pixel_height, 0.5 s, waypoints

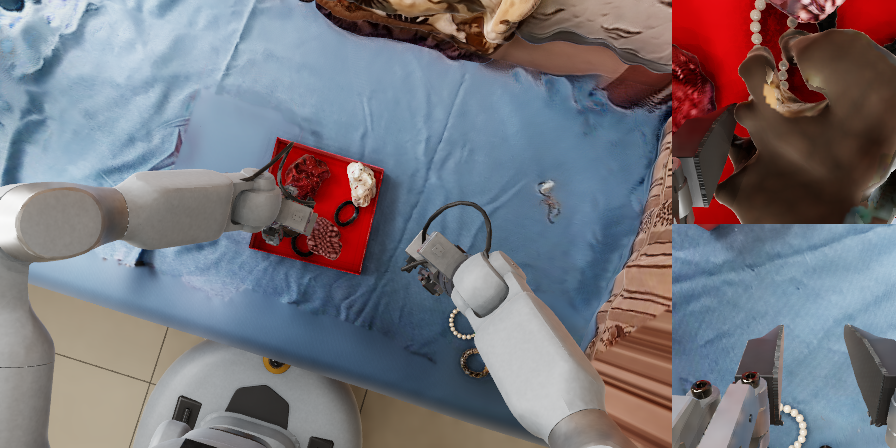R 175 1147 -3, -13 99 11, 66 0 75, 34. L -97 1280 89, 13 99 -5, -34 0 -94, 76. Camera 1315, 0 100 6, 100 0 0

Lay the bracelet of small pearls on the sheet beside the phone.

R428263168500500500501 L286217084500500500459
